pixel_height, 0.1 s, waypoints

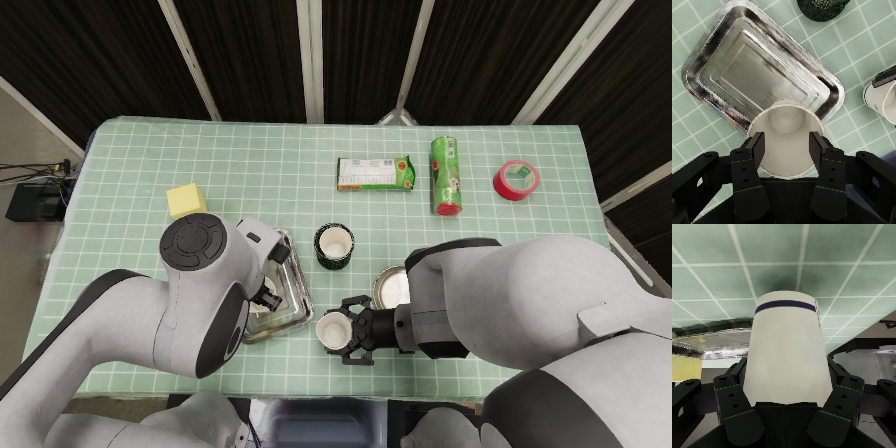R 1 800 67, -88 48 -1, 0 -3 -100, 62. L -143 691 129, 0 100 2, 85 1 -52, 42. Camera 876, 1 93 36, 100 -1 0

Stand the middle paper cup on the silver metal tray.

R329329065503501499499 L263296139496490501501
